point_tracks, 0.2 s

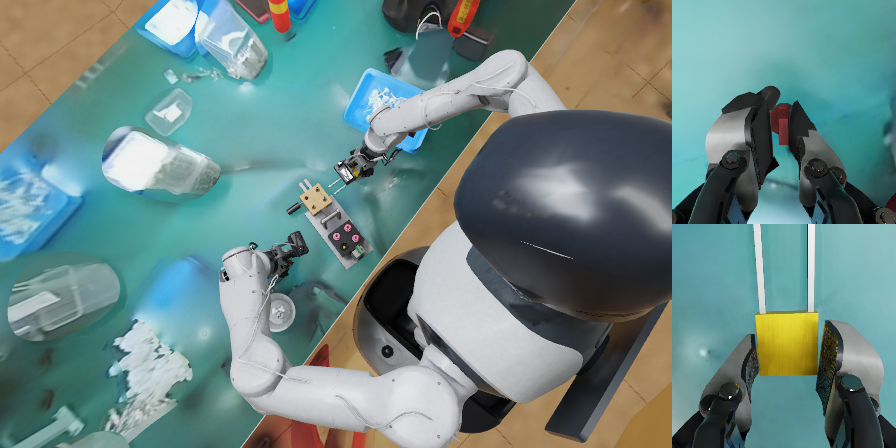R 59 -168 1226, -36 42 83, -59 -80 15, 39. L -147 117 1155, 36 1 93, 45 87 -18, 5. Camera 1179, 1 -20 -98
0: (369.3, 152.4, 1.126)
1: (359.1, 180.4, 1.221)
2: (348.4, 166.6, 1.231)
10: (268.7, 265.3, 1.043)
11: (290.7, 265.1, 1.153)
12: (287.2, 257.9, 1.157)

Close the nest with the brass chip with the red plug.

0: (369.5, 152.9, 1.127)
1: (358.3, 179.4, 1.224)
2: (350.0, 168.7, 1.231)
10: (268.5, 264.9, 1.036)
11: (290.3, 264.1, 1.146)
12: (287.5, 258.4, 1.150)
